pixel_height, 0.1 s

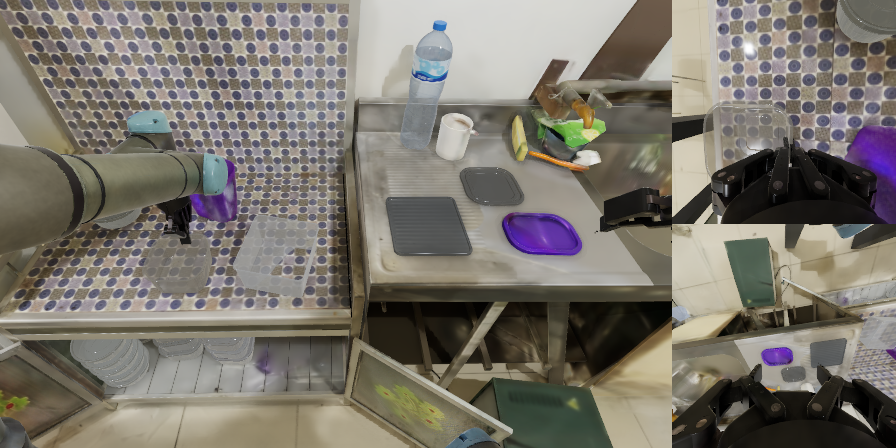R 407 352 322, 5 87 48, -99 -2 14, 88. L -367 710 598, 0 99 -13, -2 13 99, 3. Camera 773, 1 73 68, 100 -2 0

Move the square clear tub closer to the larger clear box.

R637229422500500500496 L186239064500500500499
